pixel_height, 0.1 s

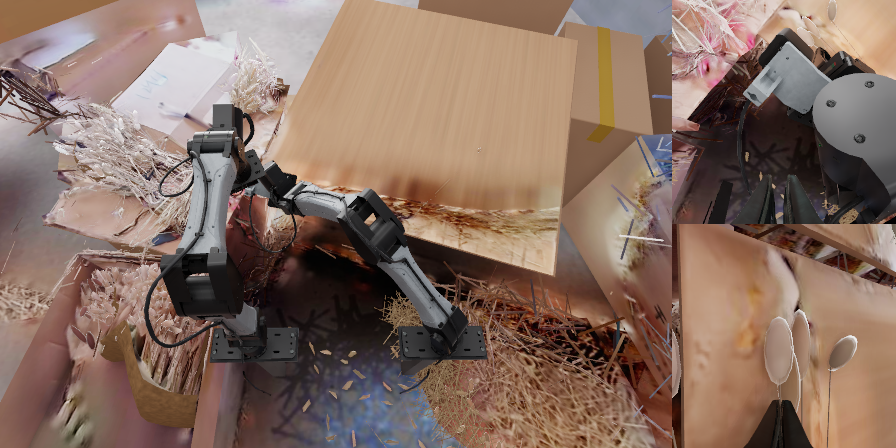R -163 941 640, -25 67 69, 23 -65 72, 2. L -205 737 513, -2 93 37, 90 -14 40, 8. Camera 1455, 1 88 47, 100 -1 0

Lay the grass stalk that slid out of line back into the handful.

R280184510499504500498 L247181718500500500501
